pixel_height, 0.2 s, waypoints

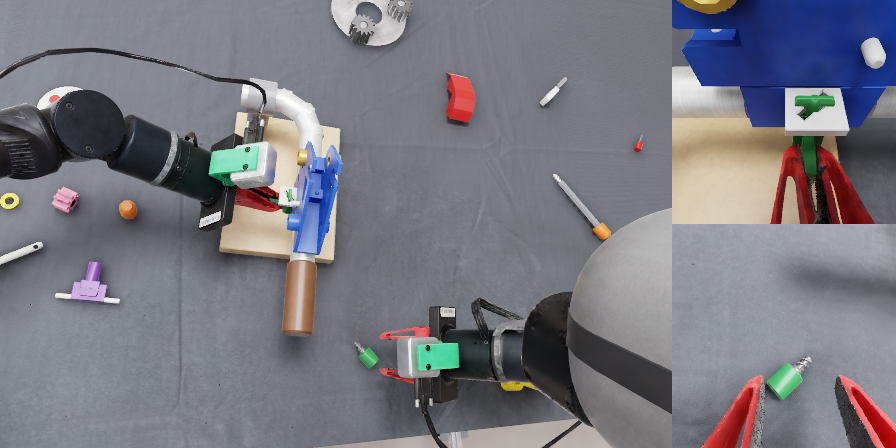R 229 636 59, -65 76 8, -4 -14 99, 36. L 59 592 236, 85 53 -5, -6 0 -100, 6. Camera 700, 22 92 33, 97 -24 0

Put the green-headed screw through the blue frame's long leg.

R397362060498516507499 L271204106500500500494
